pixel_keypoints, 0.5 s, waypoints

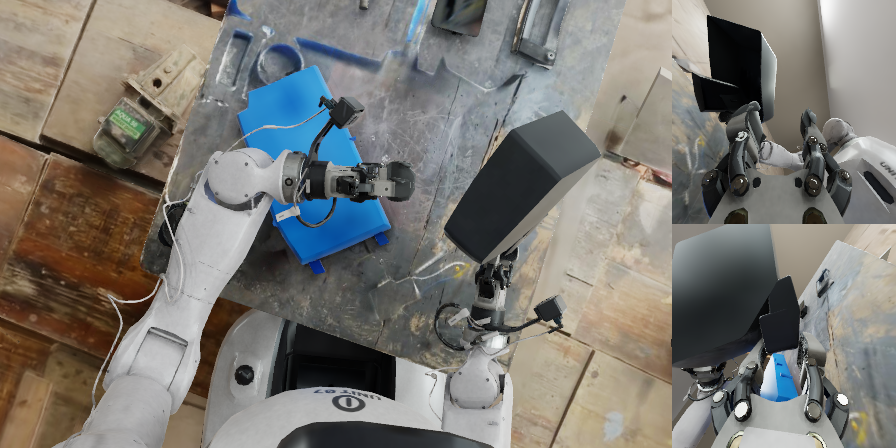R 274 29 1058, 14 -99 -5, 46 2 89, 43. L 100 -56 901, 98 7 -21, -22 19 -96, 51. Camera 1195, 1 -5 -100

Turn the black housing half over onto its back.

R639606496654504505655502470 L490436503568448505573439500
